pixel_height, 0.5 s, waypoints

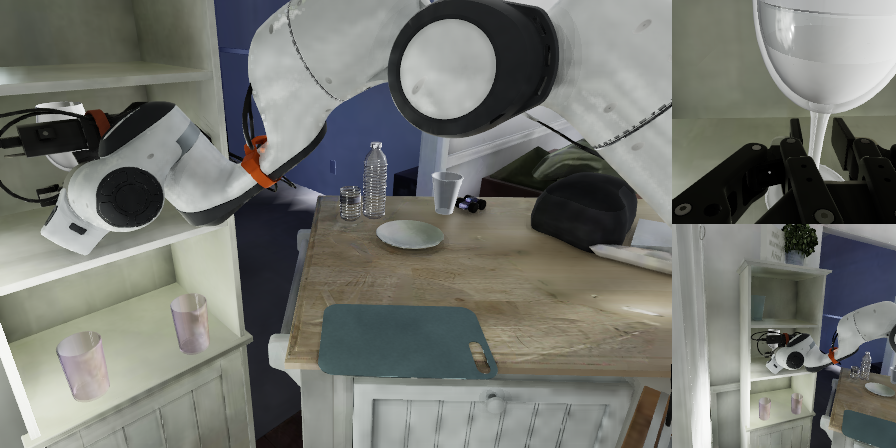R -439 250 729, -62 22 76, 77 -1 63, 28. Camera 496, 0 40 92, 100 0 0

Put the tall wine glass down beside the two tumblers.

R077182253500500500472
